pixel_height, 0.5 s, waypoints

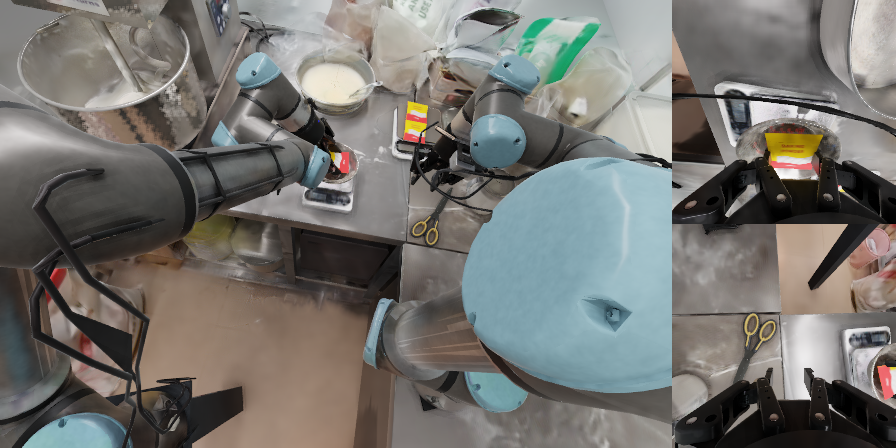R 279 635 420, -17 98 -7, -97 -15 21, 48. L 66 669 493, 58 82 -2, 4 0 100, 58. Camera 740, 9 90 42, 100 -10 0

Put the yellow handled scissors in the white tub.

R440213042504543480501 L337163068500500500461
